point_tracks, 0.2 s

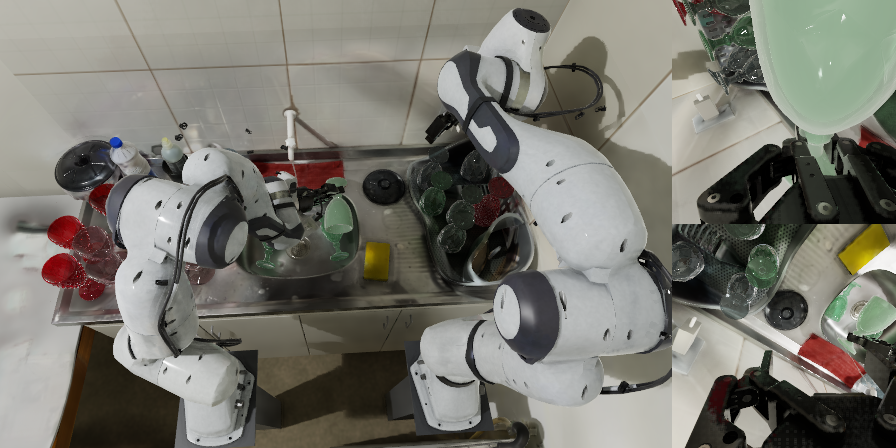R 254 -222 990, -21 34 92, -74 56 -38, 88. L 7 -98 1238, 78 -22 58, -50 34 80, 21. Camera 1174, 0 -46 -89
0: (465.4, 101.6, 0.880)
1: (454.8, 121.8, 1.010)
2: (426.2, 143.0, 0.970)
10: (305.5, 199.1, 1.168)
11: (334.9, 194.4, 1.255)
12: (341.7, 188.9, 1.222)

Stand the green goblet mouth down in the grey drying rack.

0: (460.6, 100.8, 0.881)
1: (445.6, 119.8, 1.013)
2: (422.5, 144.5, 0.966)
10: (311.2, 195.4, 1.148)
11: (344.8, 189.5, 1.218)
12: (348.3, 188.2, 1.200)
